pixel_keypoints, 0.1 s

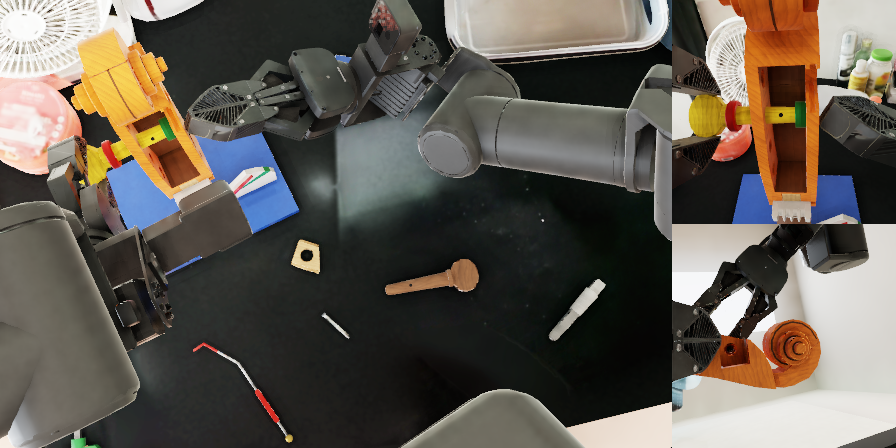R -133 -106 721, -83 27 -48, -44 -86 27, 1. L -238 -53 713, -30 -52 80, 29 75 59, 39. Camera 928, 0 -18 -98

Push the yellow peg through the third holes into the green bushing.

R468301500367352499357319501 L255517500255429484245404517
